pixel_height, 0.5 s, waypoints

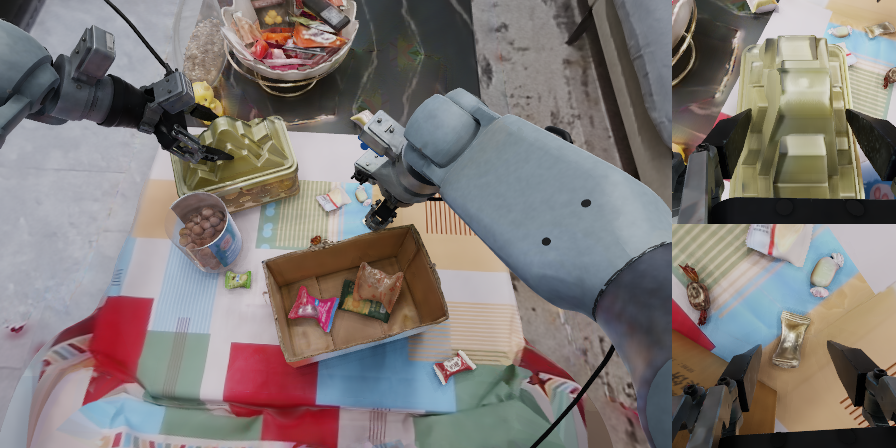R 83 650 297, -14 98 12, 63 0 78, 56. L -185 551 395, 64 74 20, 31 0 -95, 75. Camera 706, 0 92 40, 100 0 0

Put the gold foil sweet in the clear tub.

R377226009498496499499 L211123199500500500459
